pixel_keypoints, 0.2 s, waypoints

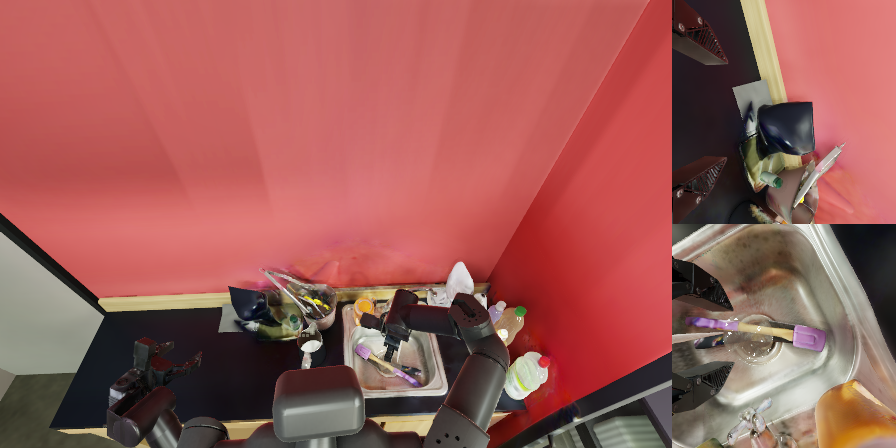R 215 497 1241, 5 67 74, 40 -69 60, 61. L -487 411 1058, 27 -16 95, 95 22 -23, 103. Camera 1286, -3 -68 -73

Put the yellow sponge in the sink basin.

R568659496562695497565649511
